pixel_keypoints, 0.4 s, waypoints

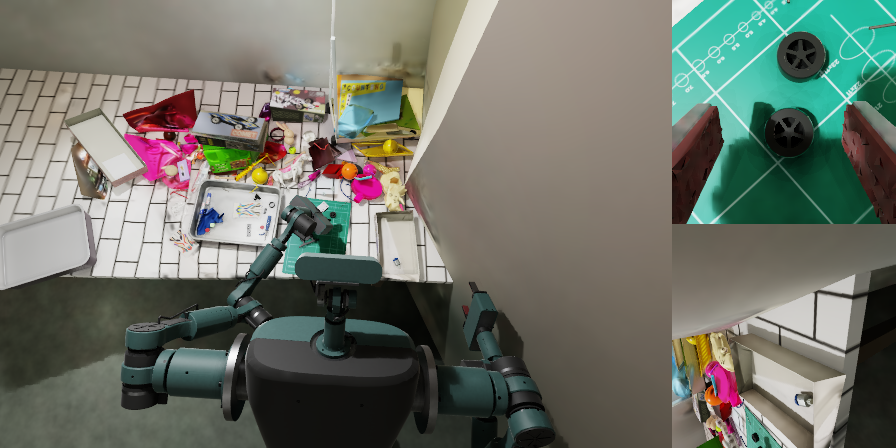R 412 227 1147, 4 -49 87, -5 87 50, 86. L -47 -29 1369, 34 1 94, 67 70 -25, 44. Camera 1324, 1 -34 -94

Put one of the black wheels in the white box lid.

R644651501636589501628628501 L474488503492496504483481502
